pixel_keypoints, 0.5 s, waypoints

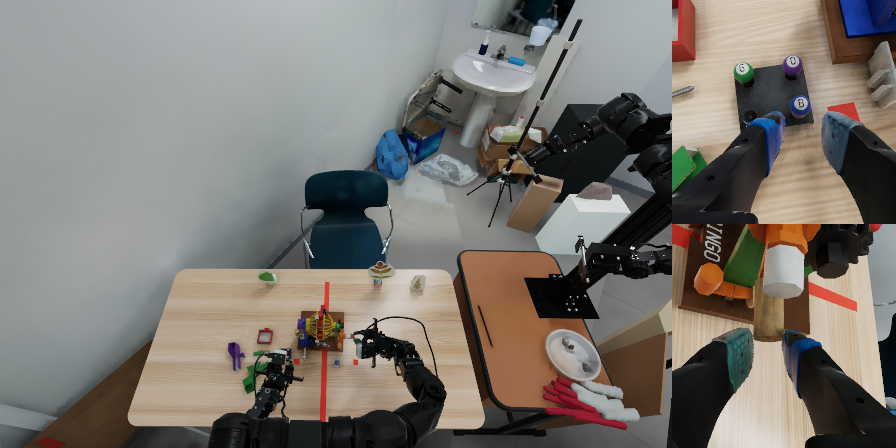R 69 402 1182, -74 -4 67, 2 -100 -3, 15. L -180 494 1192, 13 -18 97, 99 12 -11, 22. Camera 1273, -1 -62 -78

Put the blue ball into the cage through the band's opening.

R547681500519671500519663500 L442732512454701511449700509
